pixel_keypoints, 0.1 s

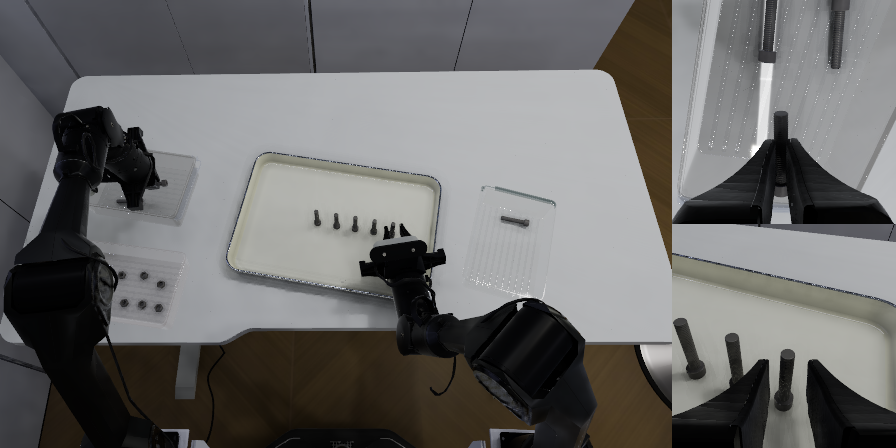R 106 16 907, -10 -68 72, 99 -15 -1, 21. L -338 -76 925, 4 25 97, -10 -96 26, 6. Camera 869, -2 -44 -90

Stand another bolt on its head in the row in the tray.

R579590483549516483575509484 L329420464356447468358463470
